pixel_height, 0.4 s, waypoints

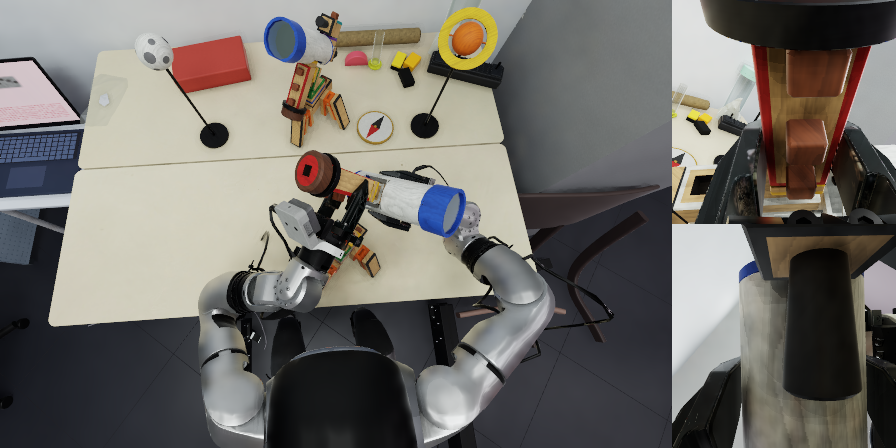R 71 437 171, -92 -38 13, -28 36 -89, 60. L 26 392 168, 46 -17 87, 69 -55 -47, 31. Camera 703, 0 96 27, 100 0 0

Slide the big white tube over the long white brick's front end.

R382195268500500500487 L354184312501501500488
